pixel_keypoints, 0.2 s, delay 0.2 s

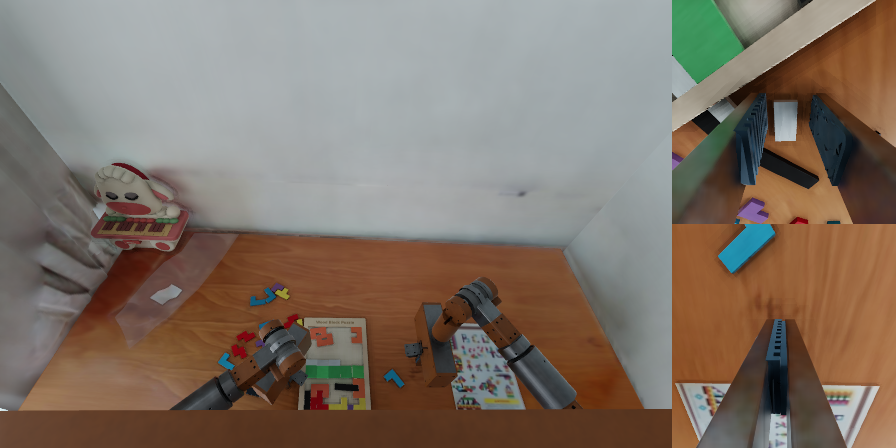R 213 342 800, -3 65 76, 0 -76 65, 0. L -119 390 814, 0 66 75, -51 65 -56, 27. Base. Camera 885, 0 -66 -75

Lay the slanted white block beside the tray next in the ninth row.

R597677500 L448705504449740506459719501 B500500500
